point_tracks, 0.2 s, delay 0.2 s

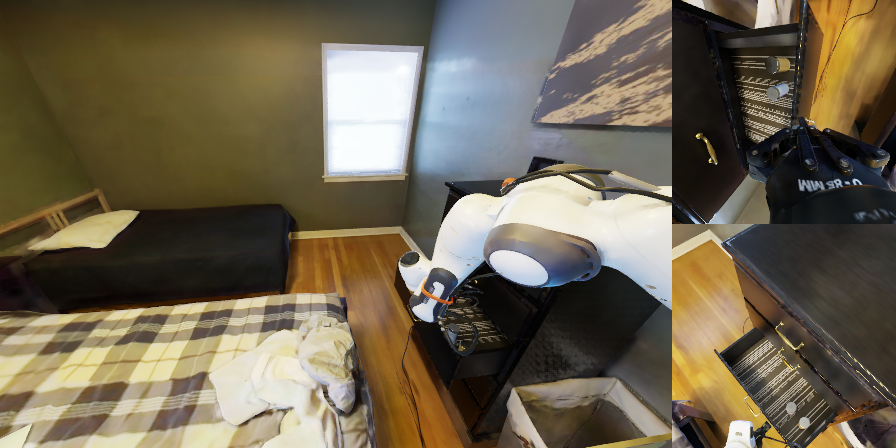R 384 354 917, 44 71 55, -88 46 10, 0. Camera 333, 0 -89 -46
0: (424.0, 295.3, 0.851)
1: (432.8, 310.0, 0.916)
2: (428.3, 312.1, 0.918)

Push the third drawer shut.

0: (408.7, 311.0, 0.882)
1: (423.0, 319.8, 0.947)
2: (419.0, 322.3, 0.951)
